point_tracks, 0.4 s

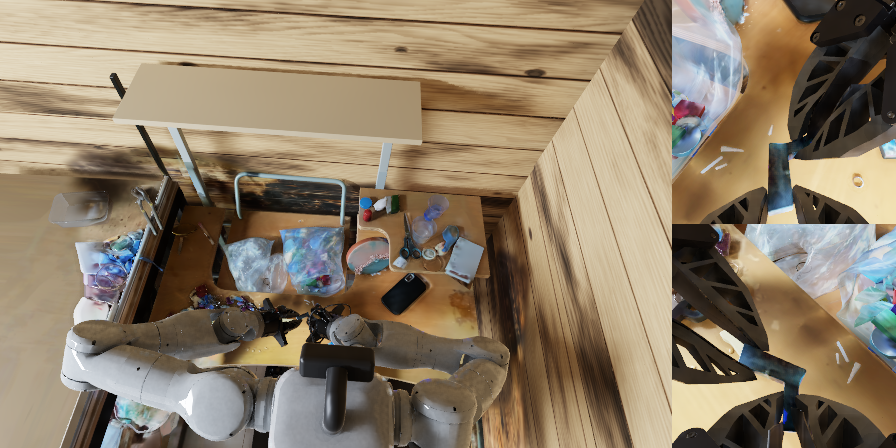R -73 294 1242, -52 0 86, 67 -62 41, 8. L -119 290 1240, 65 7 76, 43 79 -44, 12. Camera 1283, 1 -52 -85
0: (332.2, 328.1, 1.139)
1: (309.1, 322.8, 1.236)
2: (315.4, 316.2, 1.248)
10: (266.9, 323.0, 1.149)
11: (299.4, 323.3, 1.233)
12: (295.3, 313.9, 1.247)

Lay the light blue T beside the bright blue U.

0: (331.9, 328.2, 1.139)
1: (309.6, 322.1, 1.237)
2: (314.5, 317.0, 1.246)
10: (264.7, 323.9, 1.143)
11: (298.5, 326.1, 1.224)
12: (292.6, 312.2, 1.244)
